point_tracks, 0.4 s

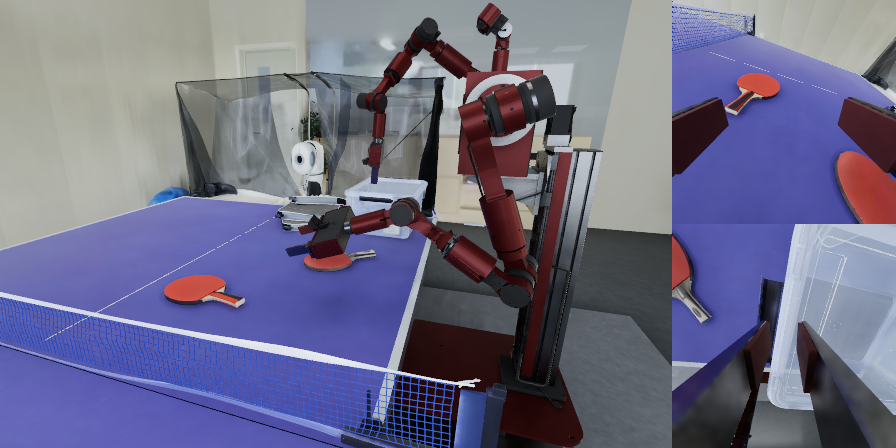R 151 -175 1418, -4 92 39, 20 -38 90, 22. L -101 44 959, -88 23 41, 23 -54 81, 92. Camera 482, 0 -96 -29
0: (377.0, 149.0, 1.371)
1: (373.9, 181.0, 1.399)
2: (374.9, 178.1, 1.437)
10: (338.1, 230.3, 0.910)
11: (304.4, 228.9, 1.004)
12: (291.1, 253.1, 0.914)

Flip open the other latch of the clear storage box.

0: (380.6, 149.8, 1.428)
1: (374.6, 179.7, 1.467)
2: (370.8, 175.7, 1.500)
10: (337.8, 229.8, 0.908)
11: (304.1, 228.5, 1.002)
12: (290.7, 252.7, 0.911)
